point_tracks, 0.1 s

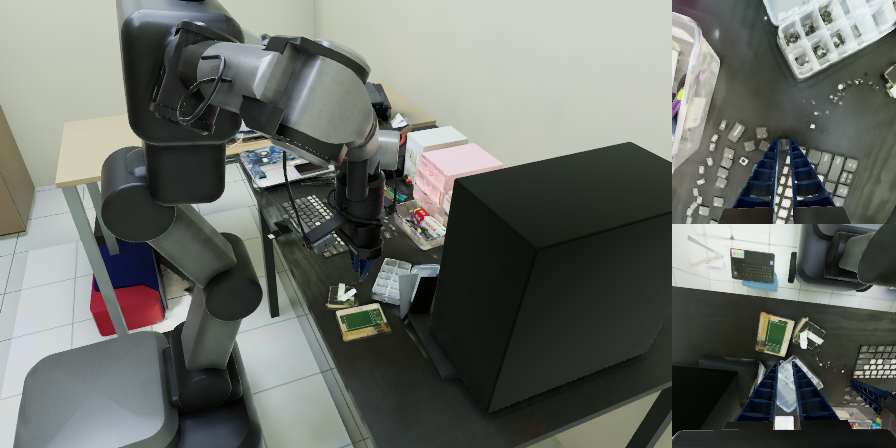R 48 94 989, 1 81 58, -49 -51 71, 19. L 75 37 1245, 22 90 38, -71 41 -57, 14. Camera 774, 0 -81 -58
0: (361.1, 222.2, 0.919)
1: (364.7, 275.9, 0.976)
2: (354.8, 264.9, 1.003)
10: (355.8, 195.1, 1.199)
11: (361.0, 241.2, 1.235)
12: (369.9, 235.5, 1.254)

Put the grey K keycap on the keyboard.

0: (360.9, 222.2, 0.919)
1: (364.7, 276.0, 0.975)
2: (354.6, 264.8, 1.003)
10: (353.0, 188.4, 1.199)
11: (352.9, 234.1, 1.241)
12: (364.0, 230.6, 1.252)
